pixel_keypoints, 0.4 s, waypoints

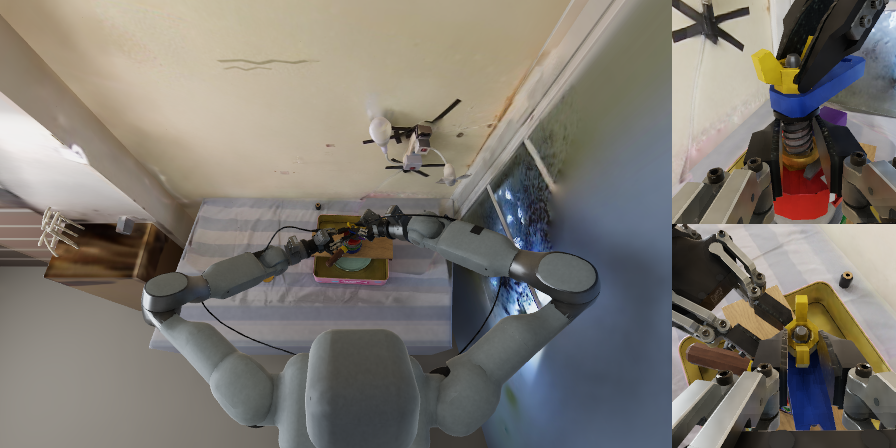R 63 12 1149, -61 -1 79, 50 -78 37, 22. L 57 29 1182, 89 -31 33, 43 81 -40, 20. Camera 1293, -1 -43 -90

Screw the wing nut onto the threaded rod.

R542506500516509502519500497 L486528500517517502514508497
